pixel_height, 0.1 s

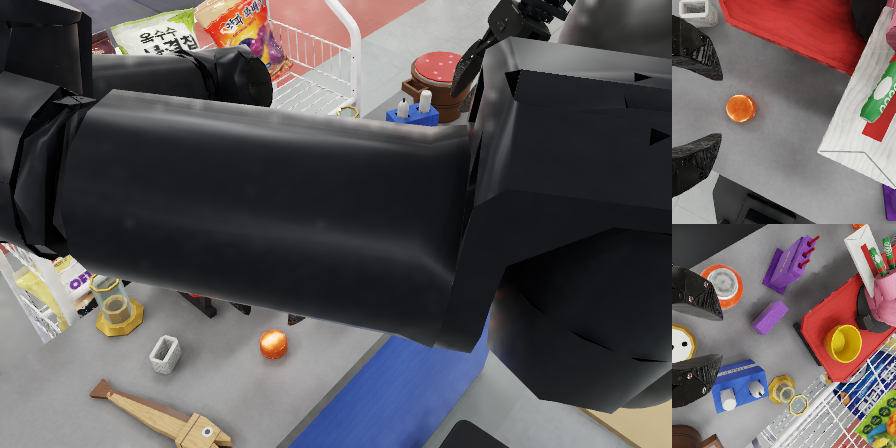R 199 546 823, -48 87 -2, -20 -8 98, 36. L -88 647 472, 0 100 0, 96 0 -29, 60. Camera 726, 0 71 70, 100 0 0

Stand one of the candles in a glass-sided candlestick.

R444093178500494492499 L270316078500500500501
